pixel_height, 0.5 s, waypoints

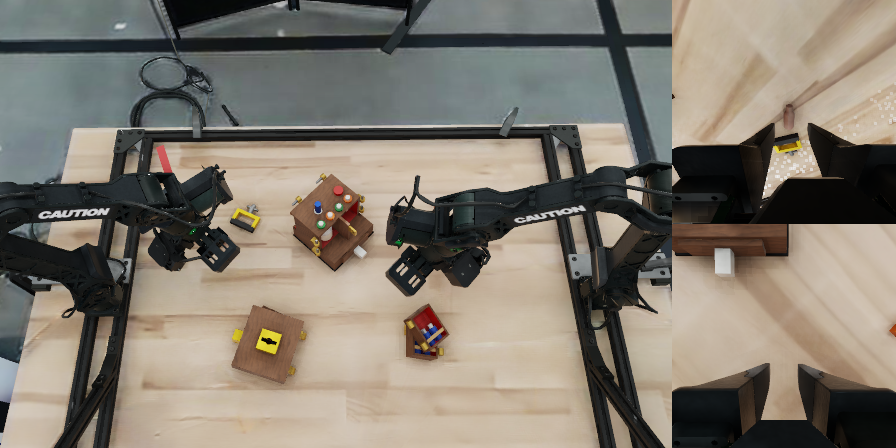R 141 960 377, -20 96 17, 68 1 74, 22. L -251 971 424, 16 97 19, -72 -1 69, 38. Camera 1022, -1 91 42, 100 1 0

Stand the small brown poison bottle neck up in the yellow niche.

R418256062500500500501 L219239017500500500501
